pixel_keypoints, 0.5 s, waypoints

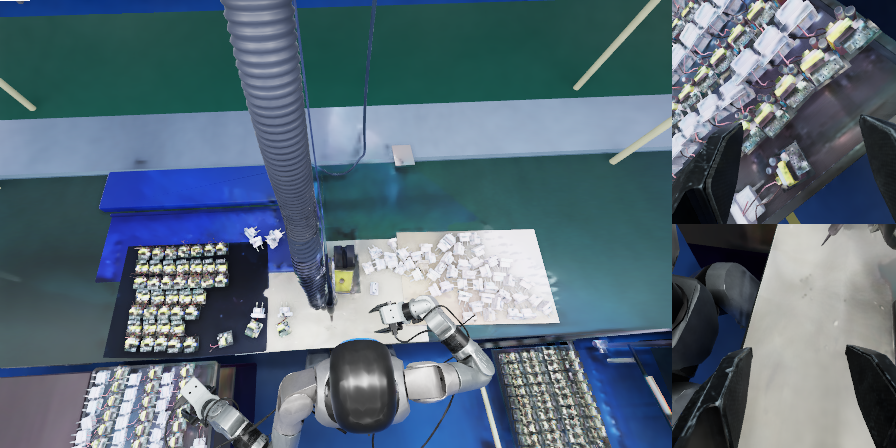R 117 297 920, -78 41 47, -23 -89 39, 51. L -423 522 899, -73 15 67, 53 -50 68, 63. Camera 1064, 0 -40 -92

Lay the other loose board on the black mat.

R573629500541660502535630498 L373800504366766502358809529
